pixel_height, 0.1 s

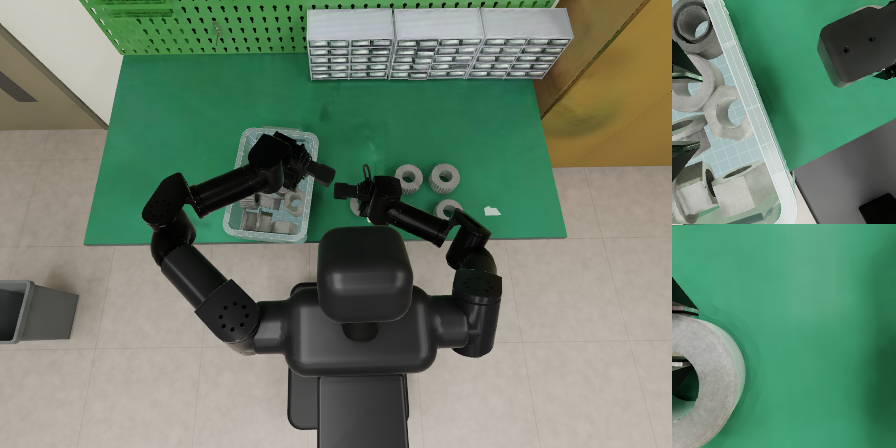R 93 1228 462, -15 99 2, 7 -1 100, 32. L -133 1035 484, 0 100 0, -46 0 -89, 46. Camera 1261, -1 95 32, 100 1 0

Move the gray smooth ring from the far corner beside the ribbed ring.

R363210032500500501484 L297183225500500500499
